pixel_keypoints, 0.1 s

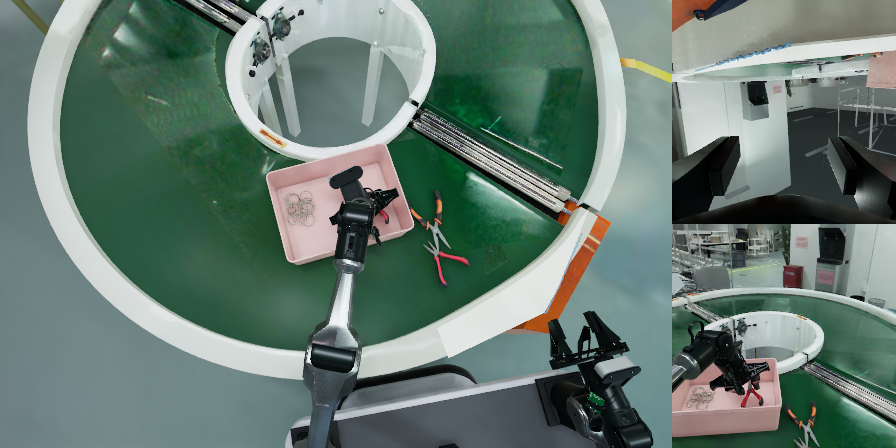R 505 201 855, -22 -88 42, -98 19 -11, 71. L 75 -54 970, 16 -18 97, -89 39 22, 33. Camera 996, 0 -27 -96

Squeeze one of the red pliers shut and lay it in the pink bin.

L532479502533472498541466505
